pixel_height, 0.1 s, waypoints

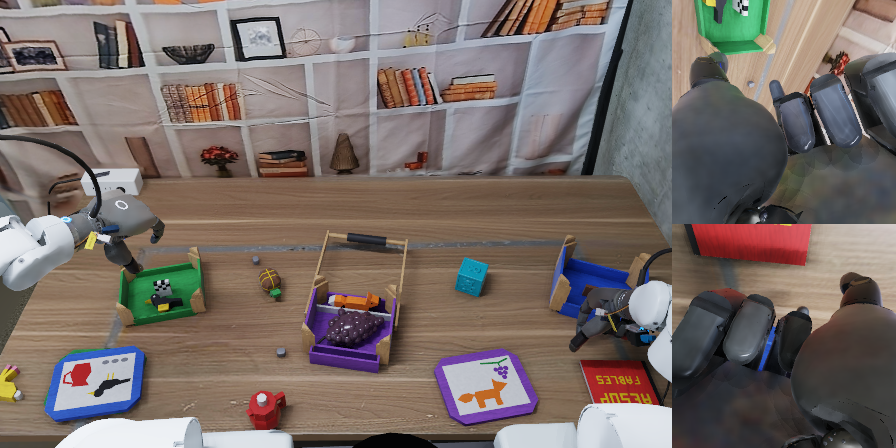R 453 900 631, -17 96 -21, -56 -27 -78, 42, tips -63 -138 232, -62 -193 232, -28 -136 138, -7 -141 132, 7 -152 120. L -361 736 716, -22 93 28, 25 -23 94, 50, tips -70 137 222, -70 198 222, -32 148 126, -15 158 120, 5 162 111. Camera 963, -1 68 73, 100 1 0

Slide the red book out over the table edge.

R595344057498506501499t500500500i500500500 L142252229500500500502t500500500i501499500r500500500
